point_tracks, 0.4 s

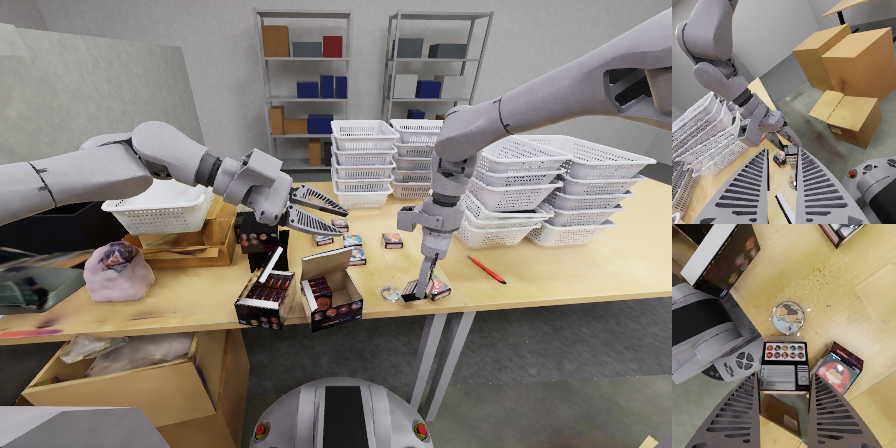R 232 158 710, -2 87 50, 52 -42 75, 67. L 6 -4 549, 89 35 29, -21 88 -43, 36. Base. Camera 581, 1 -86 -51
0: (433.4, 246.2, 0.651)
1: (419.8, 294.3, 0.677)
2: (428.9, 274.9, 0.743)
10: (282.7, 199.7, 0.515)
11: (335.9, 234.4, 0.537)
12: (341.5, 210.2, 0.561)
base: (0.000, 0.000, 0.000)

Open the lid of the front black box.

0: (436.2, 235.9, 0.653)
1: (418.8, 281.8, 0.688)
2: (427.6, 264.6, 0.748)
10: (282.6, 199.7, 0.515)
11: (335.9, 234.4, 0.537)
12: (341.5, 210.2, 0.561)
